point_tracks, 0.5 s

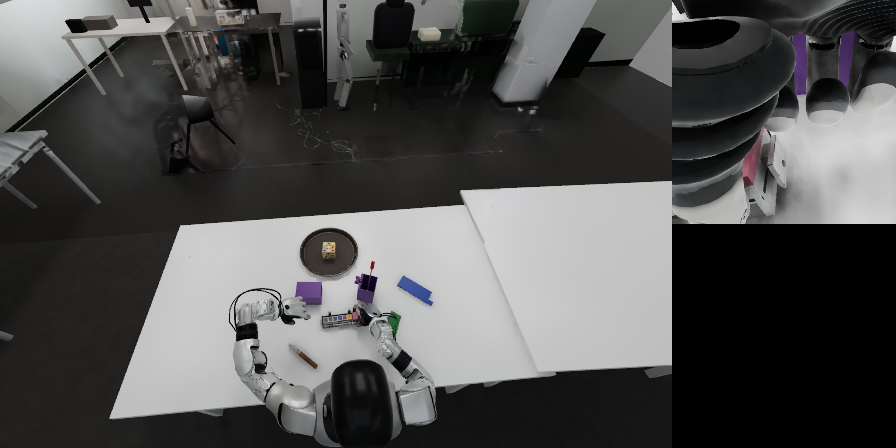R 78 364 1053, -48 60 64, 11 76 -64, 39, tips -9 -76 133, -9 -128 132, 4 -79 86, 19 -84 84, 33 -87 74. L -129 335 950, 3 64 77, 95 -26 18, 32, tips -13 74 135, -14 119 134, -1 79 85, 14 83 83, 28 83 77. Camera 1062, -2 -64 -77
0: (373.7, 305.4, 0.977)
1: (354.9, 310.8, 1.072)
2: (357.3, 325.9, 1.034)
3: (-0.009, -0.076, 0.133)
4: (-0.009, -0.128, 0.132)
5: (0.004, -0.079, 0.086)
6: (0.019, -0.084, 0.084)
7: (0.033, -0.087, 0.074)
10: (294.0, 305.9, 0.858)
11: (306.3, 317.7, 0.954)
12: (291.8, 322.5, 0.945)
13: (-0.013, 0.074, 0.135)
14: (-0.014, 0.119, 0.134)
15: (-0.001, 0.079, 0.085)
16: (0.014, 0.083, 0.083)
17: (0.028, 0.083, 0.077)

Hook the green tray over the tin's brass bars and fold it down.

0: (373.3, 303.5, 0.979)
1: (355.4, 314.4, 1.061)
2: (356.4, 319.5, 1.048)
3: (-0.009, -0.075, 0.133)
4: (-0.009, -0.127, 0.132)
10: (293.9, 305.9, 0.858)
11: (306.7, 317.5, 0.955)
12: (291.3, 322.7, 0.945)
13: (-0.013, 0.075, 0.135)
